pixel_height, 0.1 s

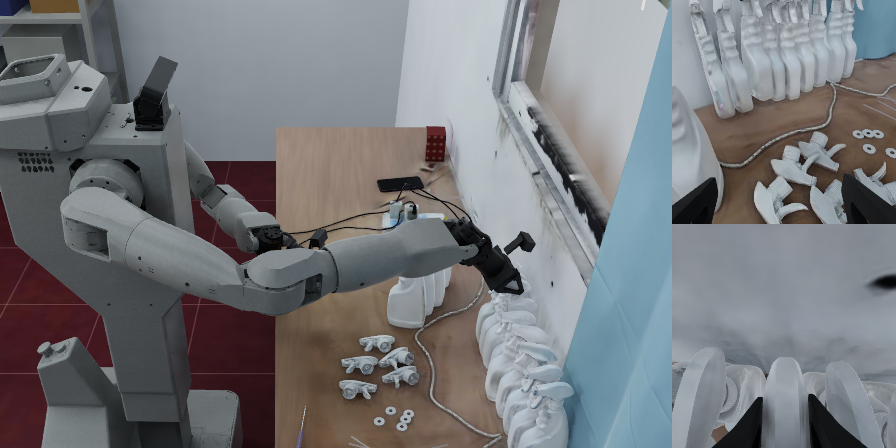R 410 1142 1416, 67 73 11, 18 -1 -98, 27. L 20 1204 1522, 88 23 -41, -43 4 -90, 75. Base. Camera 1404, 0 56 83, 100 0 0

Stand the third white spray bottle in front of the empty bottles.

R513279281500499500473 L349283198499498494502 B500500500
